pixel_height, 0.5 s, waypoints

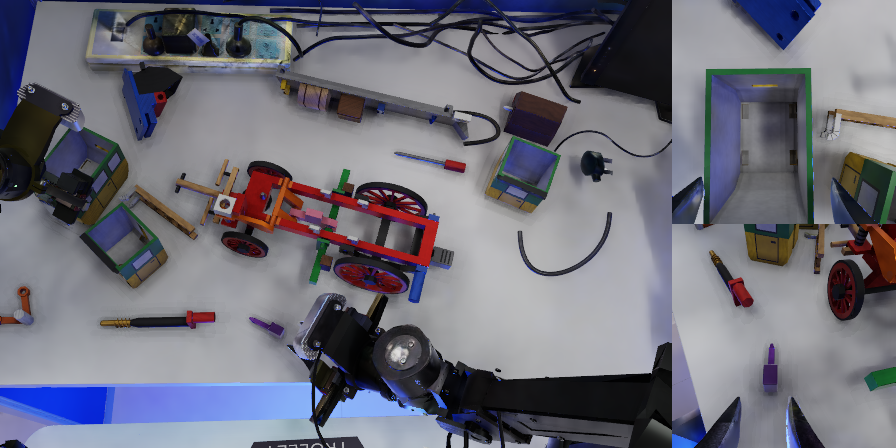R 7 801 177, -76 50 41, 47 0 88, 29. L -303 761 369, 21 88 42, 89 1 -46, 77. Camera 856, 5 92 38, 100 -6 0

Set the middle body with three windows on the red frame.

R303338055500500500501 L062177082503498497499
